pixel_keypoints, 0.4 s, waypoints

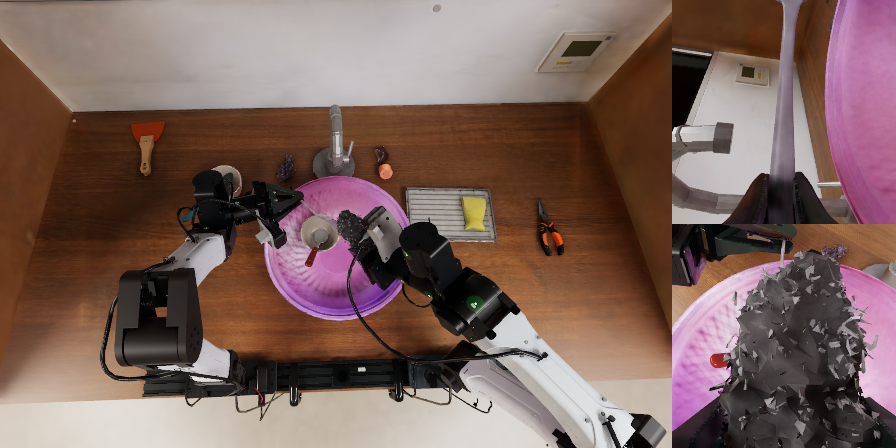R 55 36 691, -57 -30 76, 71 -65 28, 56. L -83 -57 792, 95 -23 21, -5 55 84, 12. Camera 915, 1 -36 -93

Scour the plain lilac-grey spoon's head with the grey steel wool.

R620553505564518516592493504 L363477454418454485416442503
